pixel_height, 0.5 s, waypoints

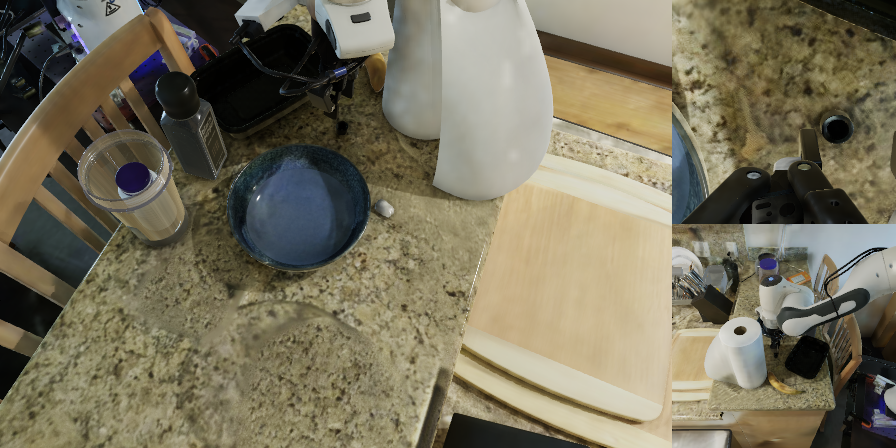R 6 575 483, -2 100 1, 49 0 87, 42. Camera 641, 0 90 44, 100 0 0

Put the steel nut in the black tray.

R342124014500495498499
